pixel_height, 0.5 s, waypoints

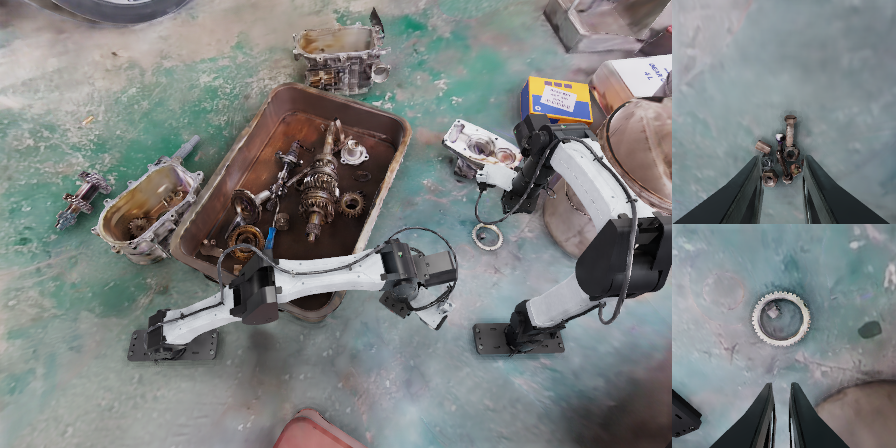R 403 778 449, 0 100 -1, 44 1 90, 12. L 161 862 255, 23 97 4, -60 17 -78, 28. Camera 928, 0 88 47, 100 0 0

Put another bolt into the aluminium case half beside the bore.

R509209151500500500499 L407305050500502503501
